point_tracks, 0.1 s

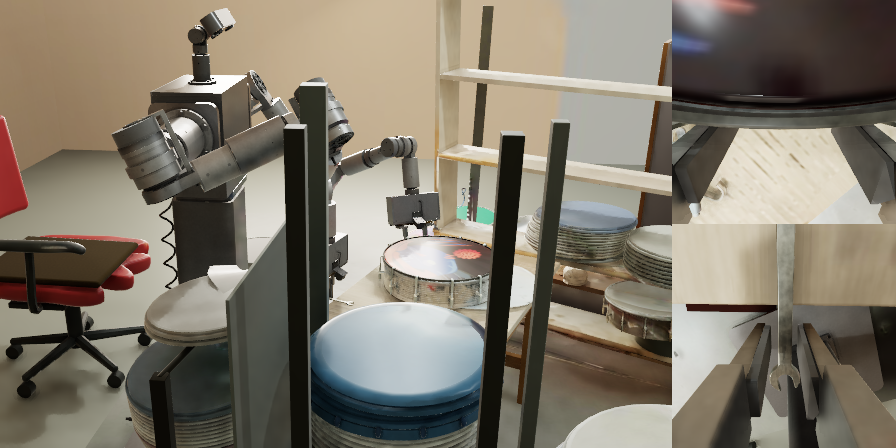R -22 193 1956, 1 94 34, -48 30 -82, 14. L 239 67 2173, 9 99 8, -96 11 -27, 49. Camera 861, 0 -94 -34
0: (327.3, 254.5, 1.915)
1: (330.9, 293.5, 1.969)
2: (324.7, 298.3, 1.942)
10: (413.2, 206.4, 2.163)
11: (405.4, 247.7, 2.163)
12: (427.0, 245.1, 2.182)

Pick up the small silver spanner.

0: (327.2, 255.2, 1.916)
1: (330.9, 294.2, 1.970)
2: (324.7, 298.9, 1.943)
10: (413.2, 206.4, 2.163)
11: (400.6, 248.3, 2.159)
12: (431.6, 244.5, 2.186)
